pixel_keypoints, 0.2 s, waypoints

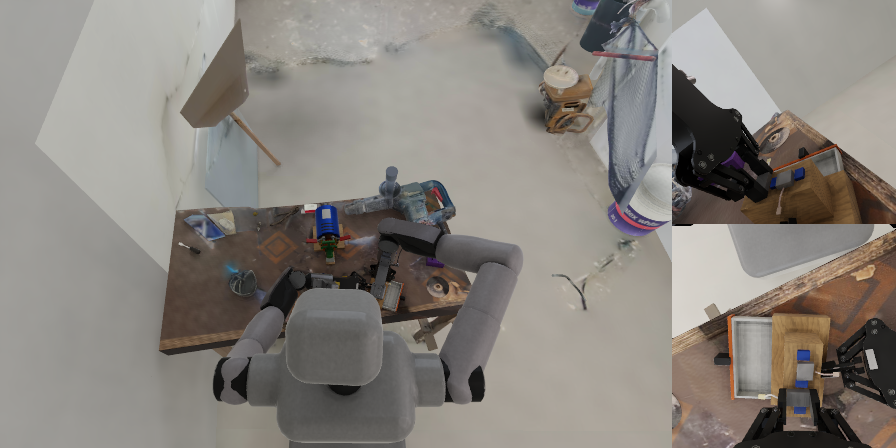R 156 196 1293, -1 60 80, -95 -26 18, 21. L 119 222 1329, 98 11 17, -11 99 2, 0. Camera 1292, -3 -52 -85

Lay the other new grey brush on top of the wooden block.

R548557500551587500538580501 L501588500533596500533588500
